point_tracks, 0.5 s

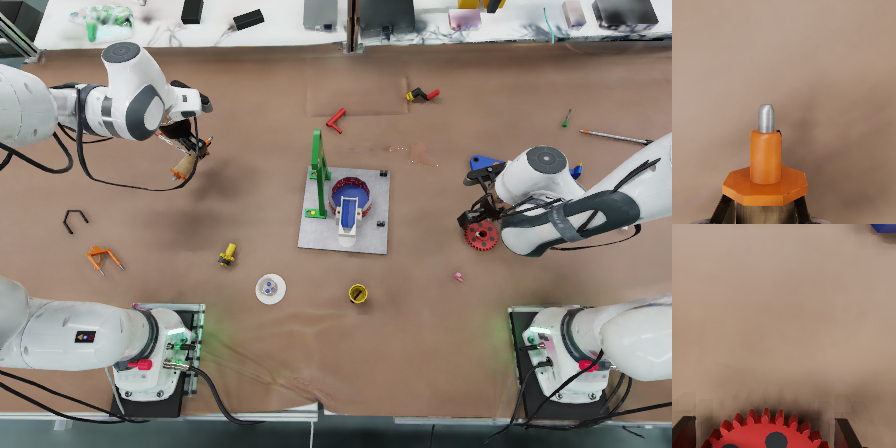R 411 -4 961, 2 33 94, 96 -27 7, 84. L -404 -208 957, 2 32 95, 84 50 -19, 36. Camera 930, -3 -33 -94
0: (496.0, 206.6, 0.848)
1: (461.2, 227.3, 0.957)
2: (494.6, 217.7, 0.965)
10: (176.4, 126.9, 0.844)
11: (203.4, 156.4, 0.952)
12: (188.6, 147.4, 0.962)

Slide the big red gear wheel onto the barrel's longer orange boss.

0: (494.5, 206.6, 0.854)
1: (459.9, 227.2, 0.963)
2: (493.4, 217.7, 0.971)
10: (176.4, 126.9, 0.844)
11: (198.6, 153.5, 0.955)
12: (193.3, 150.3, 0.959)
